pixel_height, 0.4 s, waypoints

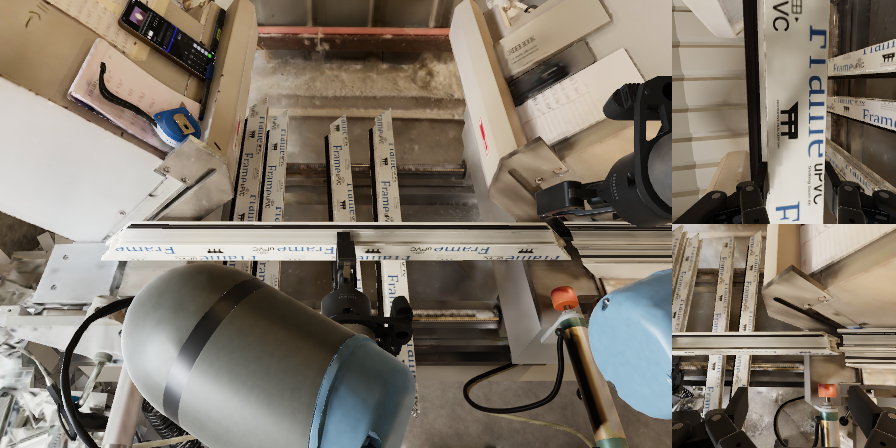R 305 458 368, -3 88 47, 100 1 3, 87. L 24 672 456, -3 17 99, -2 99 -17, 48. Camera 975, 1 80 60, 100 -2 0

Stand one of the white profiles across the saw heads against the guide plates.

R578212518500500500501 L346248299502501499460
